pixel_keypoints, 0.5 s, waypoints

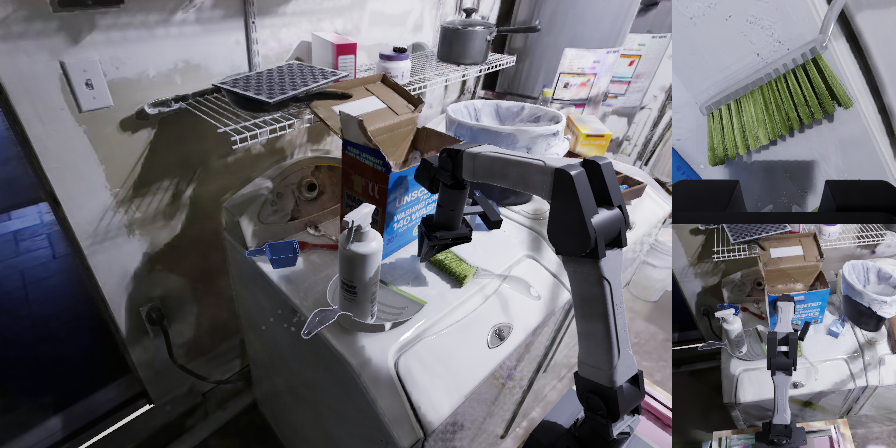R 197 73 867, 2 78 62, 14 61 -78, 17. Camera 610, 1 -82 -57

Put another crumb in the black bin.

R586500524577553520583571512
